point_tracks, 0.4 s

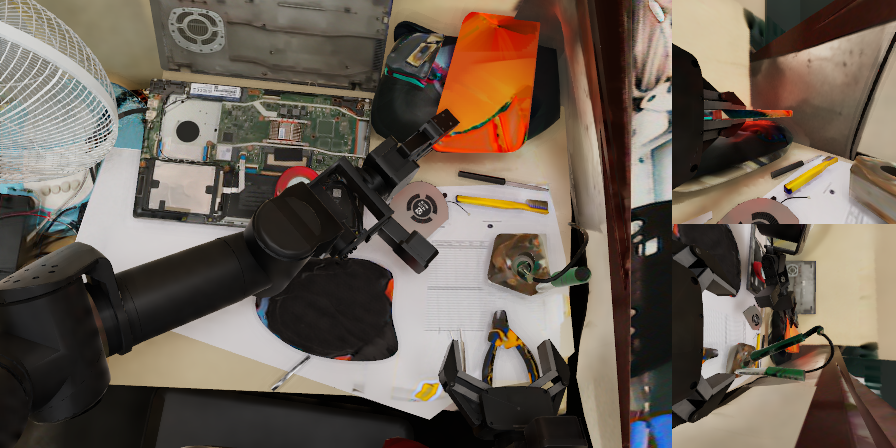R 197 133 752, -4 -86 51, 100 1 9, 107. L 142 -131 818, 75 -62 23, -9 25 96, 14. Camera 849, 9 -26 -96
0: (514.3, 433.7, 0.691)
1: (445.8, 332.6, 0.746)
2: (546.2, 332.2, 0.758)
10: (376.3, 180.3, 0.790)
11: (439.3, 131.0, 0.834)
12: (445.8, 120.9, 0.801)

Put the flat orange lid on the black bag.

10: (375.3, 182.5, 0.798)
11: (438.9, 131.6, 0.836)
12: (442.7, 125.6, 0.816)
